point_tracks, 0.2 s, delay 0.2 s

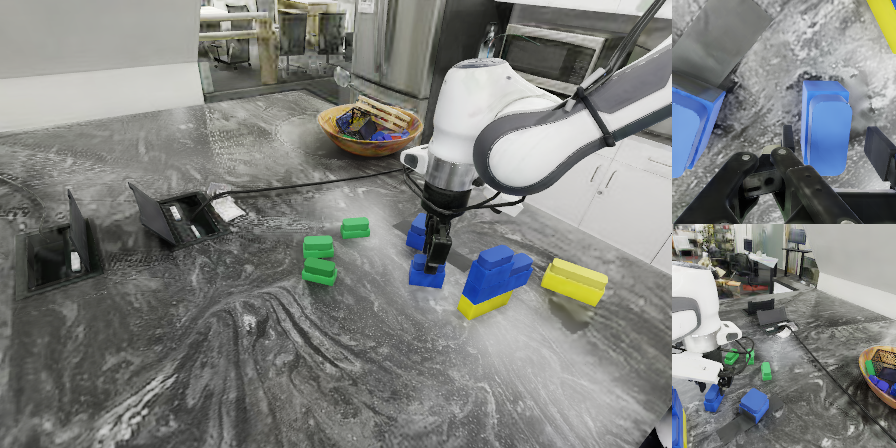R 177 66 686, -4 82 57, -15 56 -82, 56. Camera 499, 4 -82 -57
0: (443.3, 204.8, 0.617)
1: (428.9, 246.8, 0.717)
2: (431.2, 272.5, 0.655)

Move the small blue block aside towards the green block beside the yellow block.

0: (441.0, 213.7, 0.628)
1: (427.4, 253.8, 0.727)
2: (429.5, 279.7, 0.666)
